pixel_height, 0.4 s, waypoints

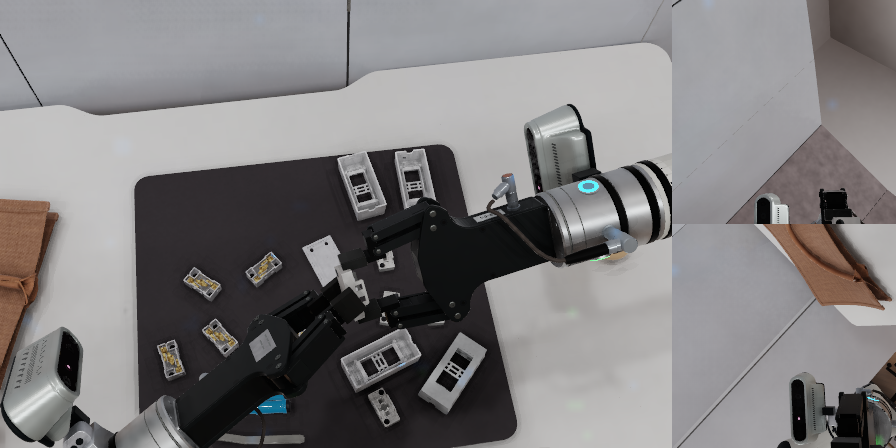R 21 489 203, -95 9 -29, 27 71 -65, 36. L 3 490 191, 78 -24 58, 27 -71 -65, 20. Camera 789, 0 89 46, 100 0 0

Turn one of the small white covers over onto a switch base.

R366284301500500500517 L340301299500500500480
